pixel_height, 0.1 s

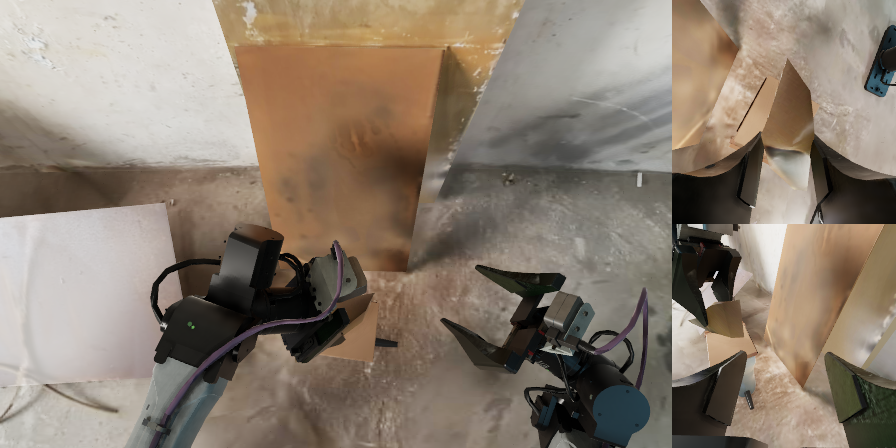R 148 668 131, -81 -16 57, 58 1 82, 87. L -40 701 104, 72 68 13, 36 -21 -91, 48. Camera 921, -5 94 34, 100 5 0

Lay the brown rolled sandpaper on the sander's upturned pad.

R469298252500500500501 L334323201501500500496
